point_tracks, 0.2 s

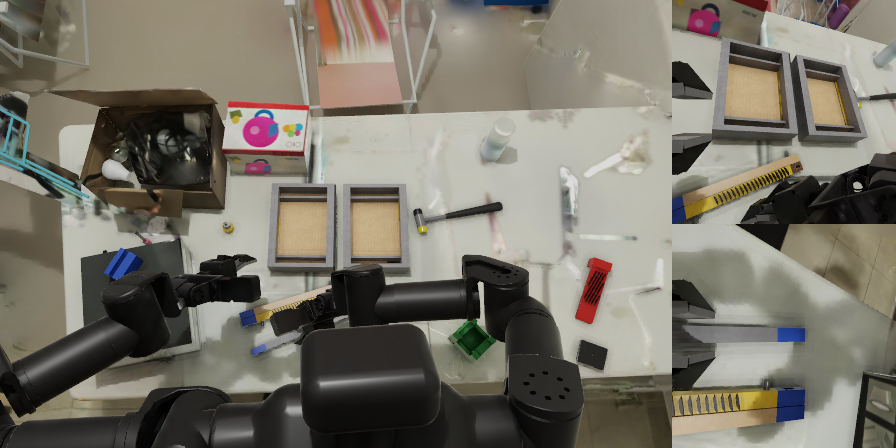R -89 255 1261, -45 47 76, -38 -87 32, 29. L -185 98 1138, 46 -14 88, 8 99 11, 30. Camera 1308, -1 -33 -94
0: (319.6, 314.6, 1.170)
1: (301.9, 341.8, 1.253)
2: (294.5, 322.4, 1.269)
10: (211.6, 282.9, 1.033)
11: (250.2, 281.4, 1.141)
12: (248.0, 258.3, 1.136)

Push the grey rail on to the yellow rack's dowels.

0: (319.6, 315.6, 1.179)
1: (299.8, 336.8, 1.267)
2: (296.8, 329.0, 1.273)
10: (211.6, 282.9, 1.033)
11: (250.3, 281.4, 1.141)
12: (248.0, 258.2, 1.135)
